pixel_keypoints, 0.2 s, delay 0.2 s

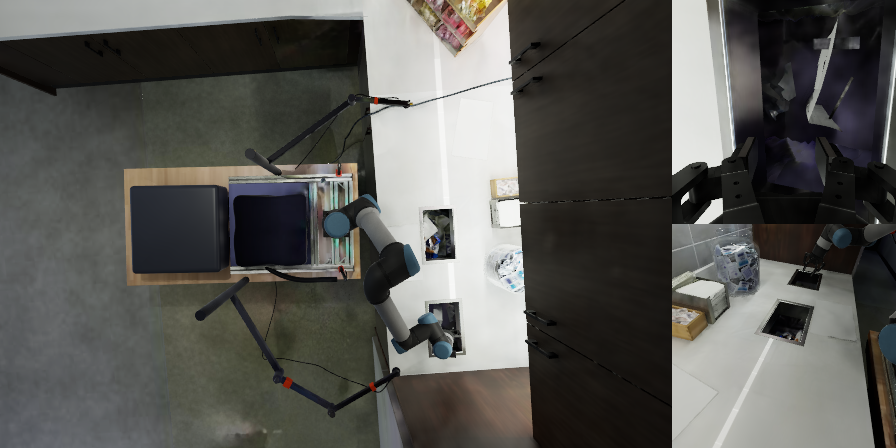R 546 520 1964, 33 -6 94, -94 5 33, 46. Camera 1994, 0 3 -100

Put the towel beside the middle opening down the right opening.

R608668486618656485601655488
